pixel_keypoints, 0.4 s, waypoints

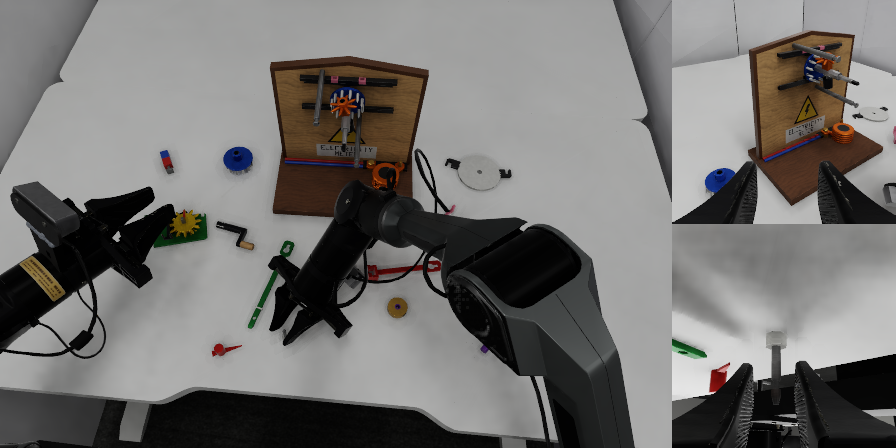R -73 152 688, -51 78 37, 69 62 -36, 20. L -217 -21 571, 62 -57 53, 78 54 -32, 31. Camera 702, 0 -50 -87

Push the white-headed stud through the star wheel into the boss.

R499551491446629494466661491 L227567500335491499305455501
